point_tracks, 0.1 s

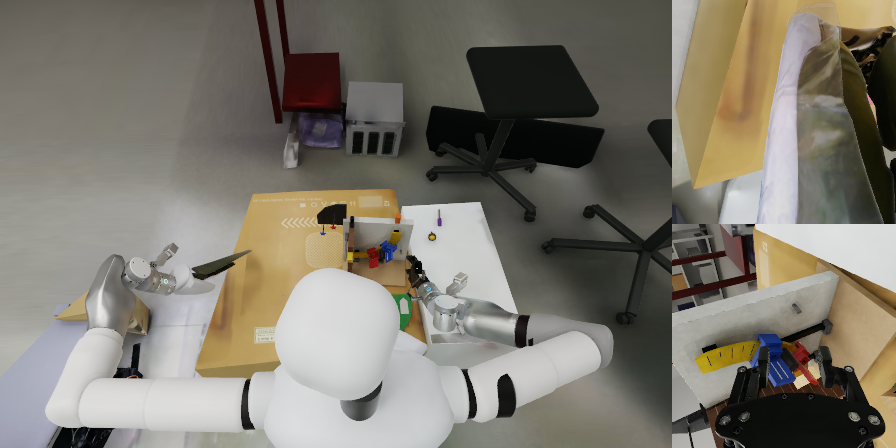R 234 132 1298, -19 -42 89, 4 90 43, 43. L -390 210 1240, 48 31 82, 82 -48 -30, 70. Camera 1250, -1 -56 -83
0: (424.7, 287.0, 1.191)
1: (410.6, 257.1, 1.284)
2: (409.8, 274.3, 1.311)
10: (174.2, 286.8, 1.142)
11: (217.3, 287.4, 1.227)
12: (195.5, 300.4, 1.254)

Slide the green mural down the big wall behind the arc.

0: (422.7, 284.5, 1.188)
1: (409.1, 260.1, 1.295)
2: (408.7, 279.2, 1.311)
10: (174.1, 286.8, 1.142)
11: (217.3, 287.4, 1.227)
12: (195.4, 300.4, 1.254)
